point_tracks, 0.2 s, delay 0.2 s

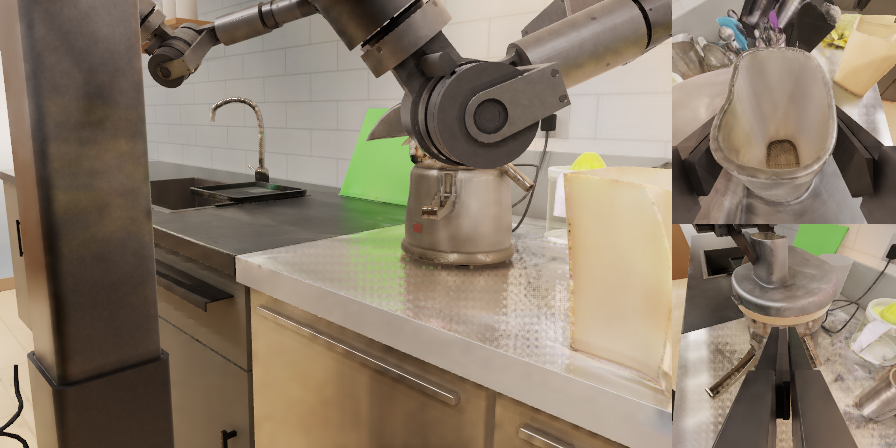R 287 -211 789, -27 20 94, 96 -5 28, 0. L 203 -241 972, 69 61 -40, -59 15 -79, 44. Camera 260, 0 -98 -19
0: (599.6, 29.7, 0.676)
1: (533.1, 74.2, 0.786)
2: (545.2, 74.5, 0.792)
10: (402.0, 52.2, 1.020)
11: (444.5, 84.9, 0.947)
12: (460.2, 86.6, 0.997)

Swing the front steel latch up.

0: (599.5, 29.5, 0.676)
1: (533.1, 74.0, 0.786)
2: (545.2, 74.4, 0.792)
10: (401.7, 59.1, 1.022)
11: (445.7, 92.4, 0.954)
12: (458.1, 93.5, 0.994)
